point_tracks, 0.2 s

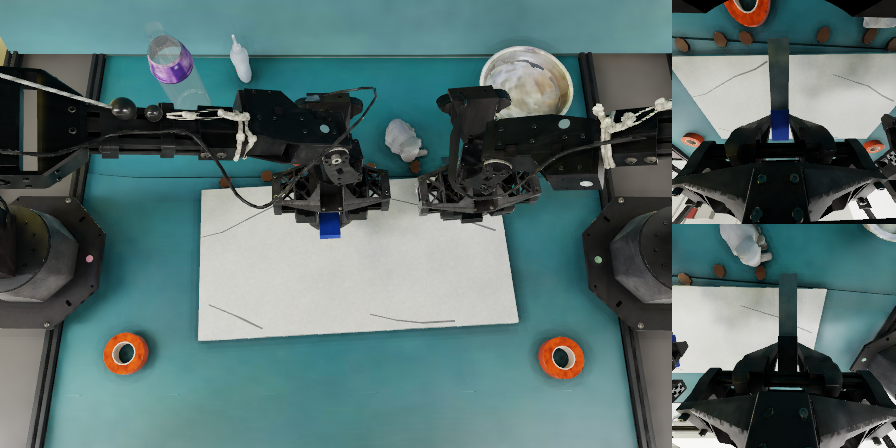R 187 -21 736, 6 29 96, 99 -11 -3, 25. L -10 -9 739, -1 40 92, 100 -4 3, 27. Camera 792, -1 -29 -96
0: (483.6, 178.8, 0.622)
1: (450.3, 211.5, 0.737)
2: (481.8, 208.0, 0.736)
10: (329.3, 178.1, 0.629)
11: (345.6, 217.2, 0.740)
12: (313.1, 218.4, 0.738)

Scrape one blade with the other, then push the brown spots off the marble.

0: (483.3, 179.5, 0.624)
1: (459.4, 211.1, 0.739)
2: (473.3, 209.5, 0.738)
10: (329.9, 178.8, 0.627)
11: (336.7, 217.9, 0.738)
12: (322.9, 218.5, 0.737)
